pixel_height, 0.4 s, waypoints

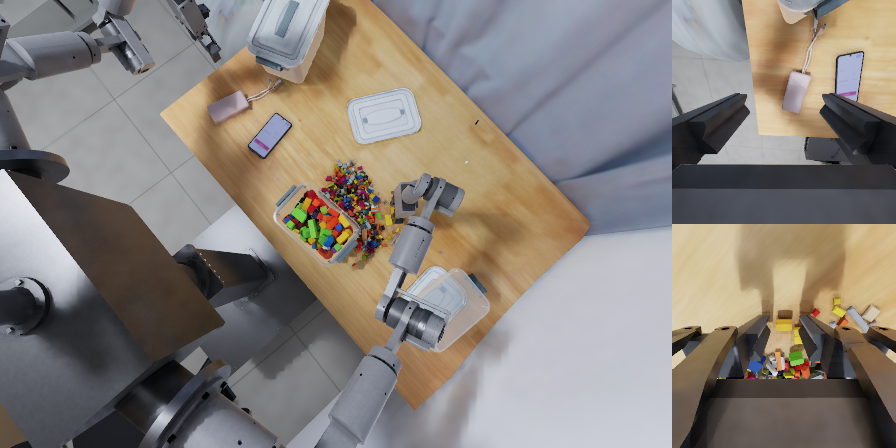R 211 1075 188, 0 100 0, 3 0 -100, 34. L -365 840 619, -3 100 3, 68 4 -74, 74. Camera 1100, 1 99 13, 100 -1 0

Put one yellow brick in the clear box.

R394210024500500500499
